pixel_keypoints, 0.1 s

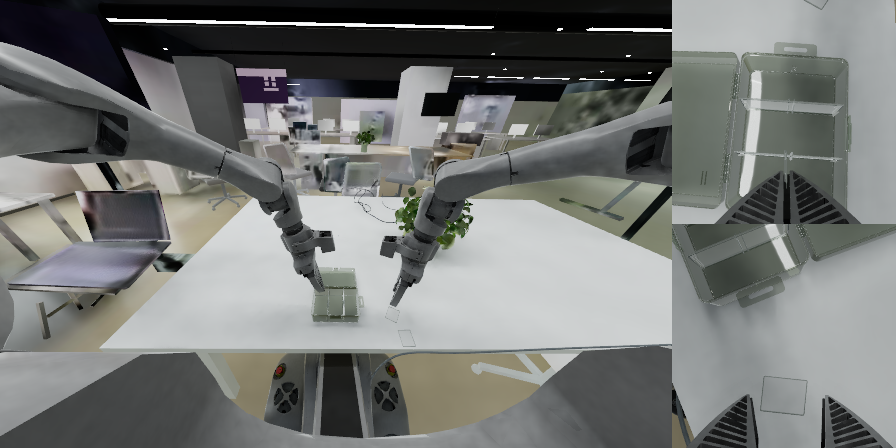R 196 236 619, -14 84 52, 40 -43 81, 52. L -51 215 629, 26 84 48, 7 48 -88, 1. Base. Camera 601, 2 -87 -50

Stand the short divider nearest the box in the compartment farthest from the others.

R568570506557620512561599496 L472560508483601517483597503 B500500500
